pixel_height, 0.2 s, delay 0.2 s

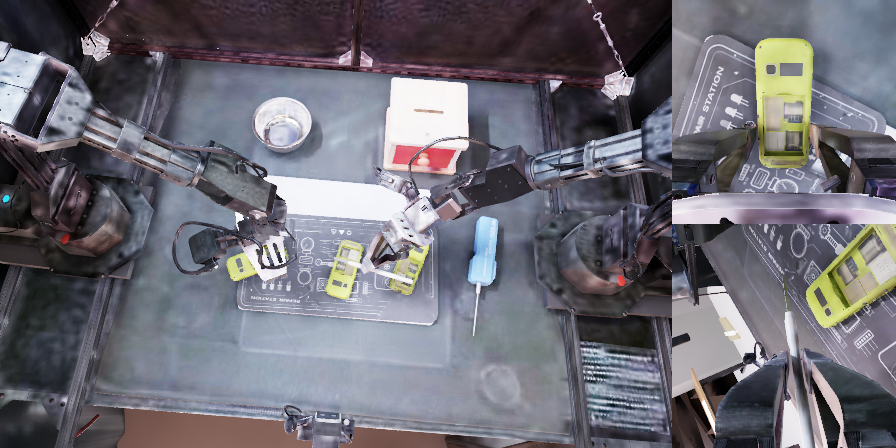R 68 775 229, -73 56 -39, 50 83 26, 7. L -112 827 266, -10 99 -4, -37 0 93, 46. Camera 865, 2 93 37, 100 -2 0

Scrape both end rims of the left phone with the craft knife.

R406288094500491503493 L258258036498393502455
